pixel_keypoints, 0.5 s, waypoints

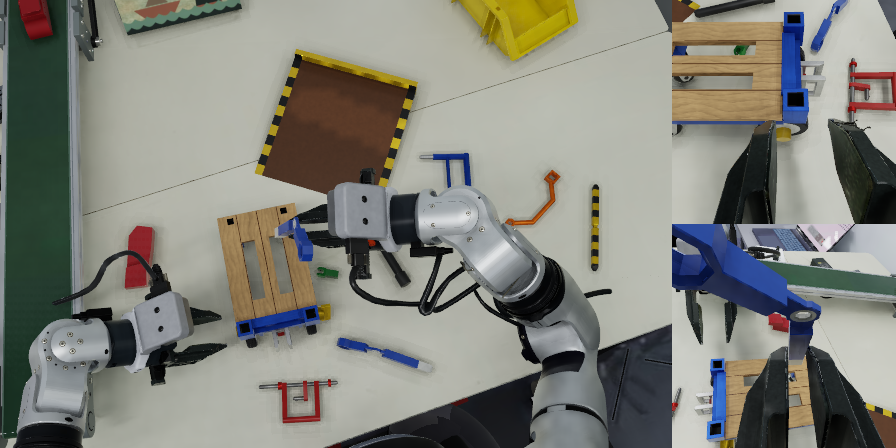R -38 4 762, -93 8 35, -4 -99 13, 10. L -141 125 857, 79 -1 62, 27 91 -33, 29. Camera 947, 0 -34 -94

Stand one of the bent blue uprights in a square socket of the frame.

R575533533479588550476560551 L278680500384695500374629501
